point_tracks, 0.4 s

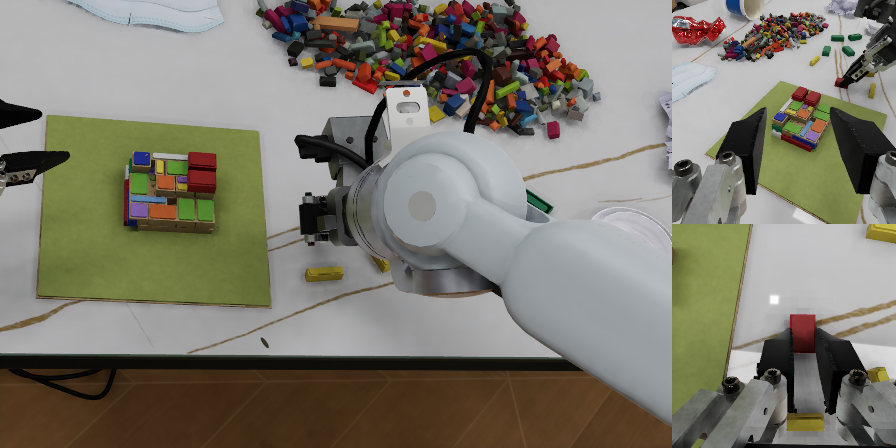R -16 -1 1071, -31 5 95, 95 -4 31, 15. L -219 -65 907, 69 -16 71, 56 74 -38, 44. Camera 854, 23 -58 -78
0: (362.9, 215.9, 0.957)
1: (298.9, 224.3, 1.066)
2: (337.5, 222.5, 1.077)
10: (-111.9, 156.2, 0.822)
11: (61.7, 167.6, 0.895)
12: (21.6, 106.6, 0.919)

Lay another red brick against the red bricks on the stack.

0: (370.3, 198.2, 0.942)
1: (309.2, 209.7, 1.051)
2: (331.0, 207.7, 1.058)
10: (-112.0, 155.8, 0.822)
11: (61.4, 167.1, 0.895)
12: (21.6, 106.7, 0.919)
